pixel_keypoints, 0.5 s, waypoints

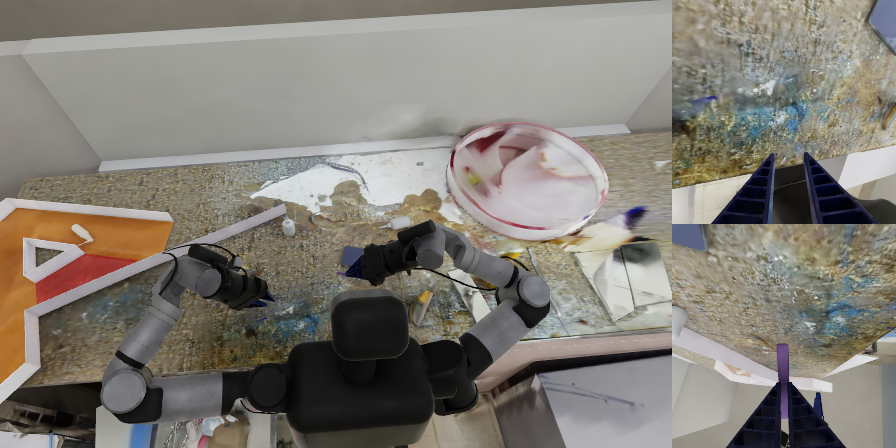R 39 152 1116, -70 36 62, 8 90 -43, 7. L -198 227 1078, 47 35 81, 81 -53 -25, 27. Camera 1166, -2 -57 -82

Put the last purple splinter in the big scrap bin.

R543557500512570498513579501 L465558521501567497492573508
